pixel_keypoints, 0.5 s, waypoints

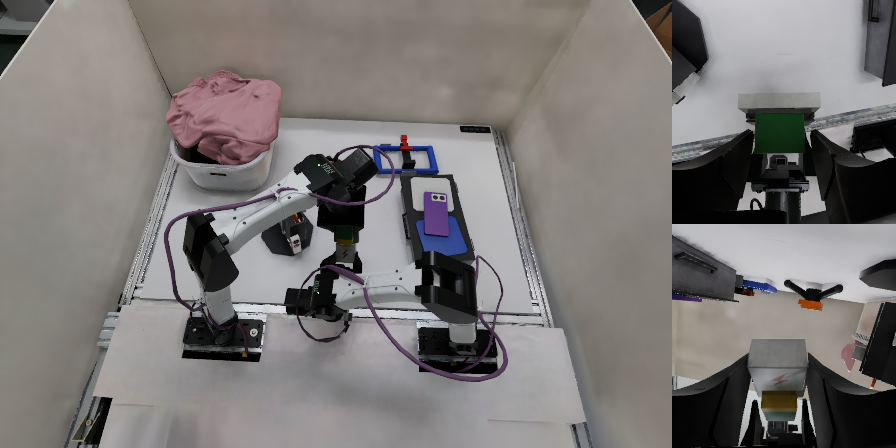R 26 88 935, 20 -33 92, -98 -6 19, 50. L 21 5 891, 18 21 96, 98 3 -19, 58. Camera 988, 2 -48 -87

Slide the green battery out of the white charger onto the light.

R501583500520552502500549498 L500486498517503502500503495
